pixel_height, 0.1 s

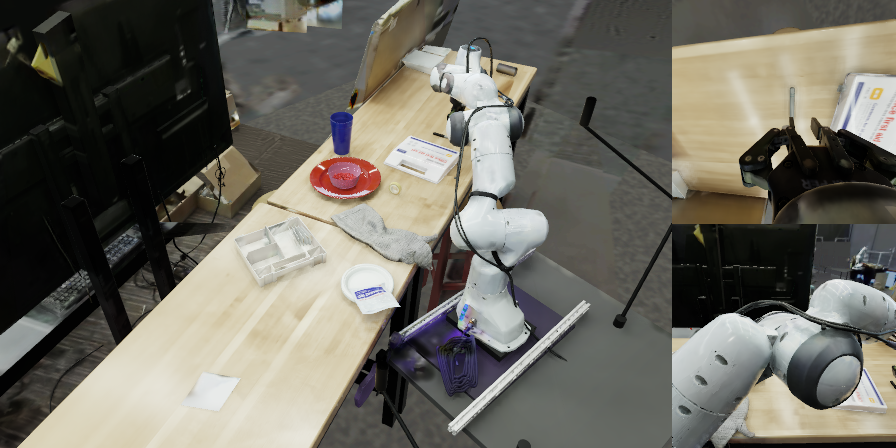R 458 1154 1956, -2 99 14, -54 10 -84, 35. Camera 1231, 0 65 76, 100 0 0

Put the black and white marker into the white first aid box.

R455127068499496502499
